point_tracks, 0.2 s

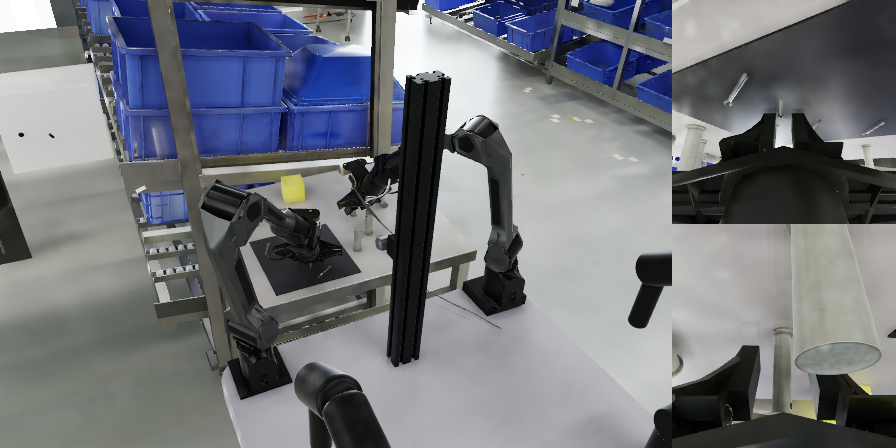R 55 -45 1556, -30 40 87, -85 30 -43, 35. L -65 82 1393, 3 26 96, -100 -1 3, 15. Camera 870, 0 -83 -56
0: (371.1, 188.2, 1.452)
1: (364.0, 204.8, 1.567)
2: (347.6, 210.5, 1.544)
10: (306.0, 246.1, 1.278)
11: (302.6, 256.9, 1.394)
12: (316.8, 257.0, 1.393)

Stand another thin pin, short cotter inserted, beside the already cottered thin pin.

0: (370.1, 189.3, 1.457)
1: (362.7, 205.7, 1.573)
2: (346.1, 211.2, 1.549)
10: (306.2, 248.0, 1.281)
11: (302.5, 259.2, 1.397)
12: (317.1, 259.5, 1.396)
